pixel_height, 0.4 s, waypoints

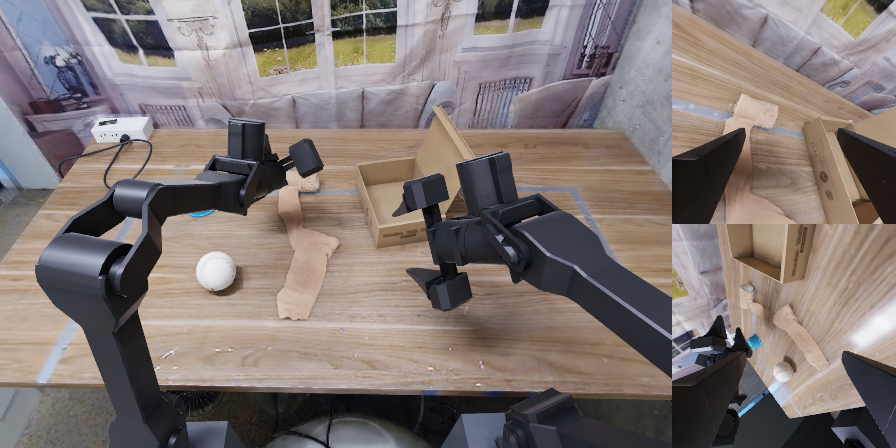R 100 483 410, -50 66 56, 24 73 -64, 86. L -98 521 639, 33 49 81, 85 -53 -3, 86. Camera 658, -1 73 68, 100 2 0

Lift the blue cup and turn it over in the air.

R396252211553439469500 L242183108500490531500
